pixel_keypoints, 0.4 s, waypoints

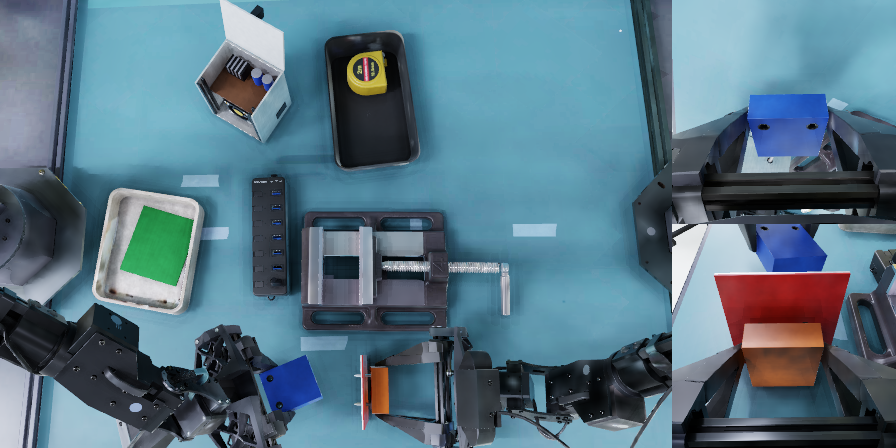R 65 206 729, -91 9 40, 0 -98 21, 54. L -74 204 713, 42 22 88, -37 -84 39, 54. Camera 806, -3 -22 -98

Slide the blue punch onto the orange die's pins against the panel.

R650750500553784502552709498 L375717502427732488458771473
